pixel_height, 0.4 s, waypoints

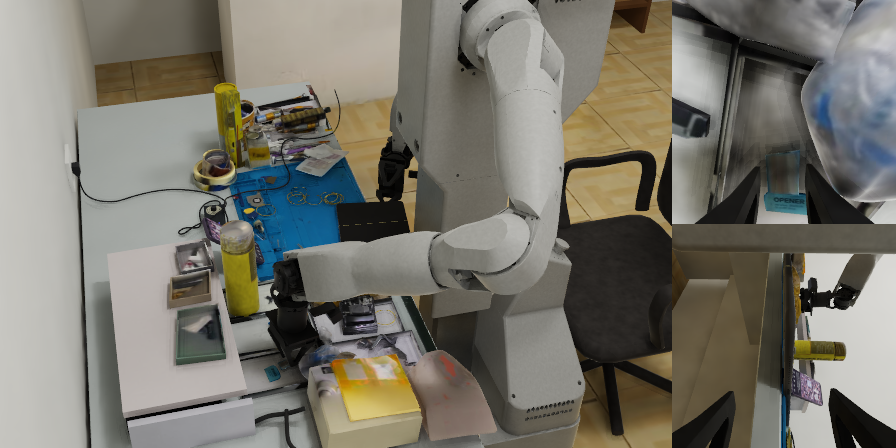R 128 1301 1818, -20 0 -98, 0 -100 0, 59. L -92 1280 1230, -7 100 -4, 49 0 -87, 27. Camera 1299, 0 61 79, 100 0 0

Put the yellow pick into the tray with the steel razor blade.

R386194000499500500500 L292345045500501500499
